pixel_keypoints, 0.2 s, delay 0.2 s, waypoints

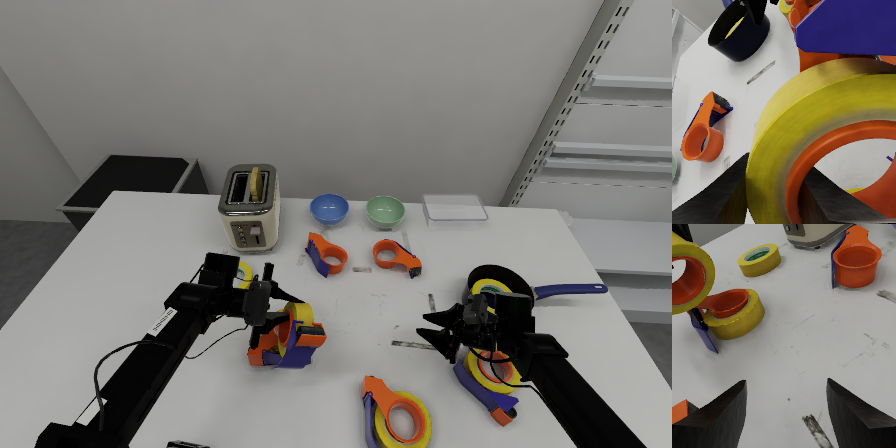R 198 226 725, -85 -3 53, 51 -35 79, 49. L -87 181 696, 87 20 44, -18 98 -8, 26. Camera 802, 2 -70 -72

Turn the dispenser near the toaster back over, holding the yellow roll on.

R631658521570658484576629500 L419613506476626478477612471
